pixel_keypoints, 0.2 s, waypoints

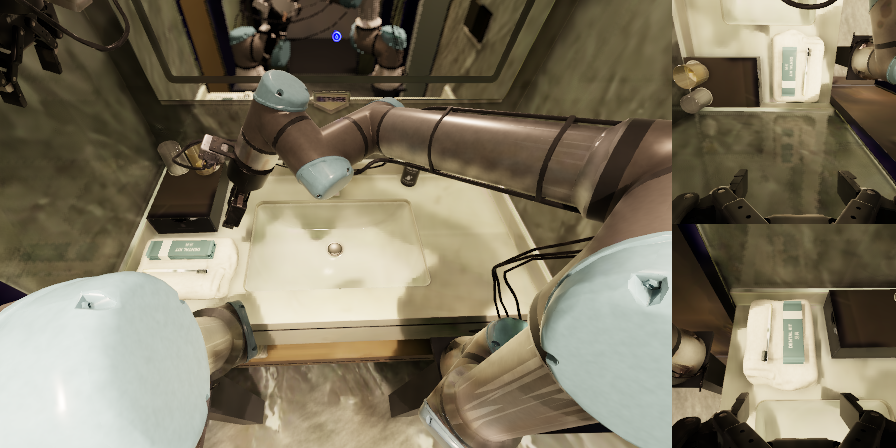R -230 -30 635, -50 53 68, -4 -80 59, 87. L -439 -200 422, -39 56 73, 5 80 -59, 88. Camera 751, 2 -60 -80

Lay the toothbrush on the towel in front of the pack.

done
